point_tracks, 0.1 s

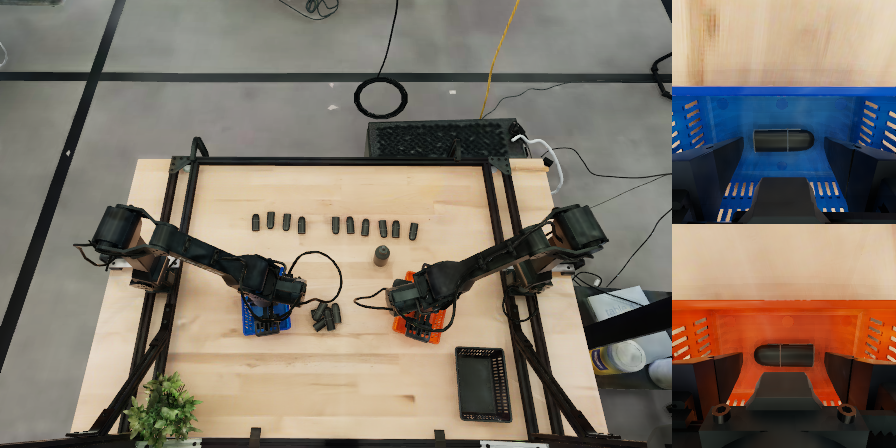R 211 211 1014, 0 41 91, -31 87 -39, 69. L -171 199 1022, -1 40 92, -15 -91 39, 69. Camera 1031, 0 -41 -91
0: (430.6, 296.9, 0.905)
1: (424.4, 291.9, 1.032)
2: (416.3, 325.8, 0.997)
10: (260.5, 291.3, 0.912)
11: (266.7, 286.1, 1.040)
12: (269.7, 320.7, 1.005)

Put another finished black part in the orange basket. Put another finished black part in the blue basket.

0: (431.1, 296.6, 0.903)
1: (424.9, 291.3, 1.030)
2: (416.7, 325.8, 0.995)
10: (260.1, 291.2, 0.910)
11: (266.3, 285.7, 1.038)
12: (269.3, 321.1, 1.002)
